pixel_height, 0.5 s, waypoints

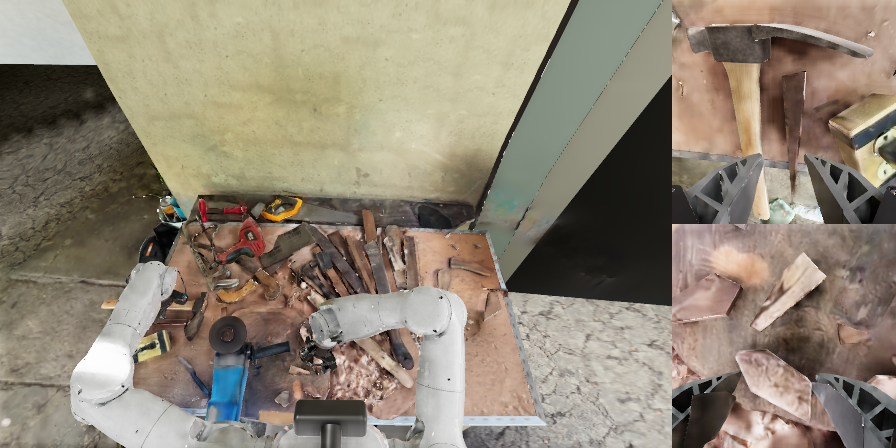R -48 1127 362, -18 98 -12, -54 0 84, 62. L -570 1057 508, -29 95 10, -3 10 -99, 32. Camera 1174, 1 77 64, 100 -1 0

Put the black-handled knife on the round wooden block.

R319357080500500500501 L164308117500500500501
